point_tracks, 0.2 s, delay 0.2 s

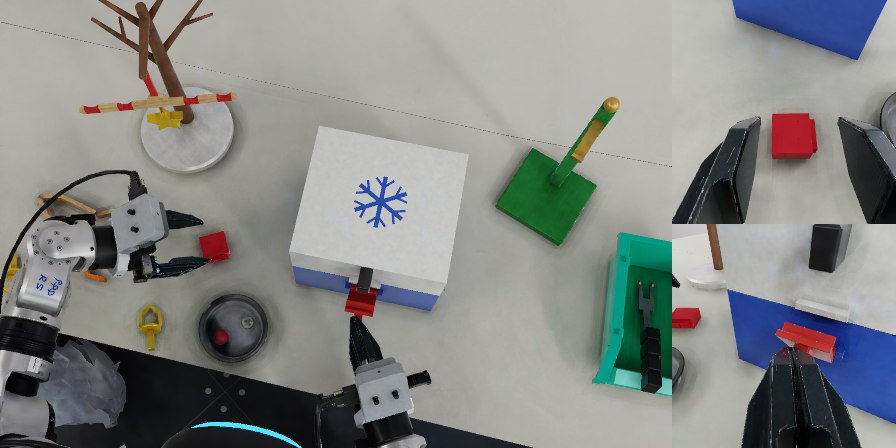R 23 115 866, -27 -87 41, 96 -26 8, 0. L -166 21 932, 84 -4 55, 25 91 -32, 44. Camera 946, 0 -31 -95
0: (389.6, 433.9, 0.817)
1: (348.3, 330.4, 0.866)
2: (365.6, 325.4, 0.867)
10: (95.9, 247.8, 0.867)
11: (202.4, 266.9, 0.922)
12: (191.7, 217.1, 0.943)

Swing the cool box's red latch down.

0: (390.6, 435.5, 0.821)
1: (350.5, 333.1, 0.874)
2: (367.7, 328.4, 0.876)
10: (95.9, 247.8, 0.867)
11: (202.5, 267.4, 0.922)
12: (191.6, 216.5, 0.943)
